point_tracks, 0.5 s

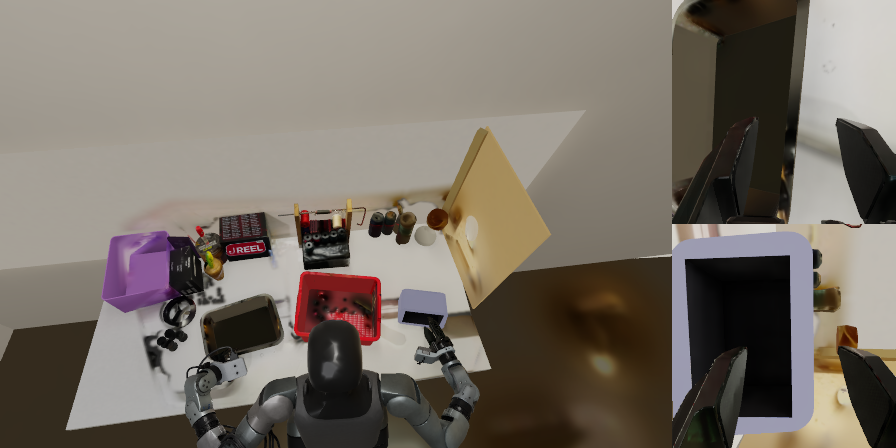R 295 320 1129, -31 -68 67, 6 -71 -70, 53. L -299 411 1087, 37 -6 93, 28 96 -5, 46. Camera 1227, 2 -54 -84
0: (448.5, 359.8, 1.049)
1: (426.0, 330.5, 1.155)
2: (431.6, 318.6, 1.104)
10: (211.1, 376.1, 0.976)
11: (241.4, 368.5, 1.086)
12: (235.6, 347.6, 1.089)

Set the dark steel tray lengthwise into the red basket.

0: (451.6, 359.3, 1.046)
1: (429.7, 329.0, 1.150)
2: (435.3, 317.6, 1.098)
10: (211.1, 376.1, 0.976)
11: (241.4, 368.4, 1.086)
12: (235.6, 347.7, 1.089)
